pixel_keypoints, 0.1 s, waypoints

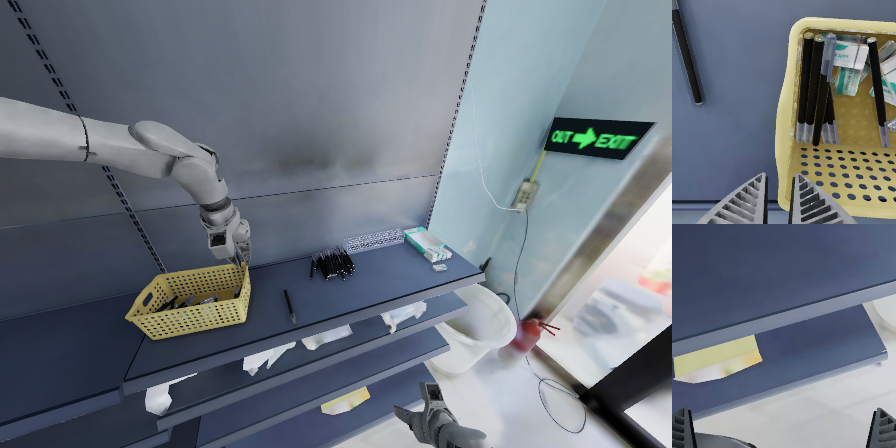R 259 605 668, 1 50 86, 100 -2 0, 119. L -296 121 649, -5 70 71, -96 17 -23, 16. Base. Camera 593, 0 -86 -50

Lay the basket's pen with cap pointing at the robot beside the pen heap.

R593794500 L382525502390564496399562493 B500500500
